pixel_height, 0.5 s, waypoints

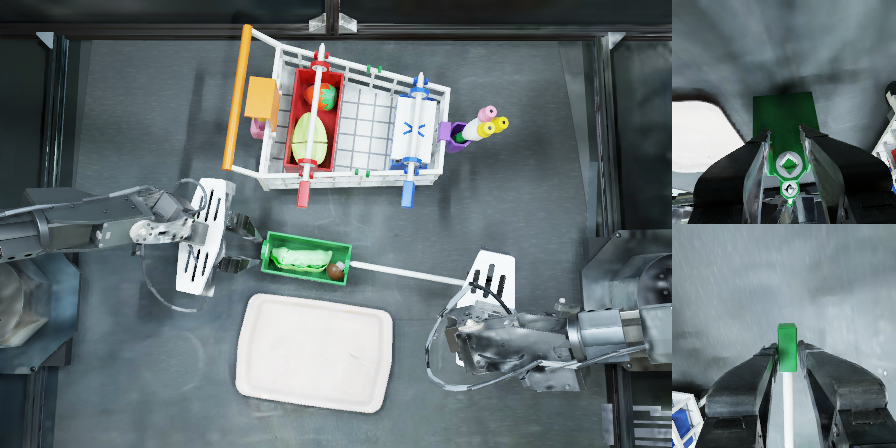R 213 787 17, 31 91 29, -16 35 -92, 13. L -111 805 73, 47 88 -8, 18 -1 98, 22. Camera 862, 1 99 14, 100 -1 0

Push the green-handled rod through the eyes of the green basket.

R482287075500500500487 L255249051499499500499
